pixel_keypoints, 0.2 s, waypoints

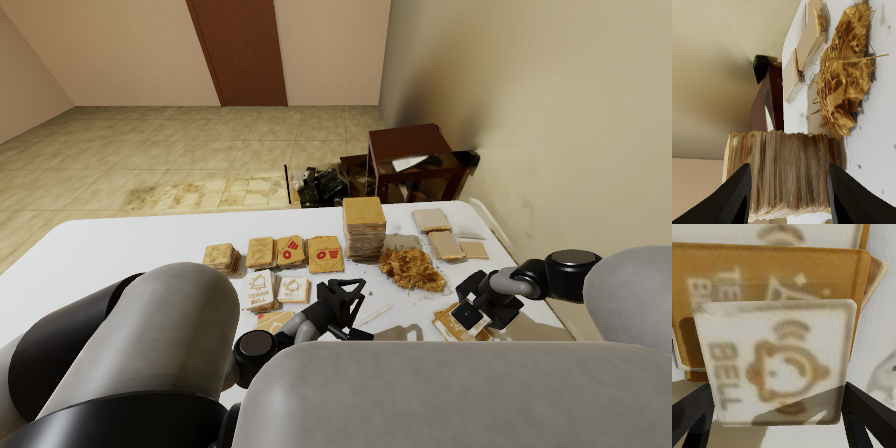R 333 209 568, 1 69 72, -54 -60 58, 66. L 51 142 509, 75 -31 58, 0 88 47, 40. Base. Camera 603, 0 -69 -72

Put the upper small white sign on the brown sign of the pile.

R659600496651658500621618492 L479644500523615503524581497 B500500500
